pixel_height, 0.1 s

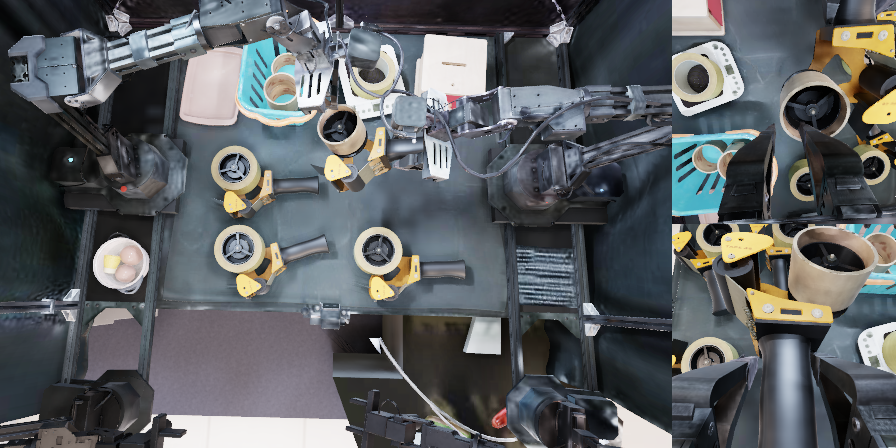R 118 698 266, -59 81 2, 3 0 100, 44. L -1 671 356, 38 92 -9, -8 -6 -99, 24. Camera 959, 0 98 18, 100 0 0

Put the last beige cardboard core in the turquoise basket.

R398151261500500500490 L340103267498501502499
